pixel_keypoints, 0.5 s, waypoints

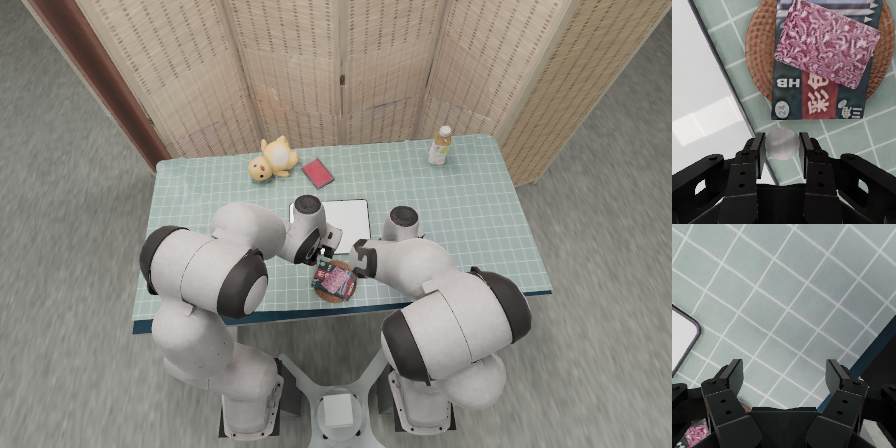R 173 137 1221, 2 48 88, 63 68 -39, 68. L -68 107 1271, 2 48 87, -34 83 -45, 27. Camera 1235, -2 -48 -88

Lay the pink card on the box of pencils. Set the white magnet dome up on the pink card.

R580535494563542497584577493 L492544478491573483495561477
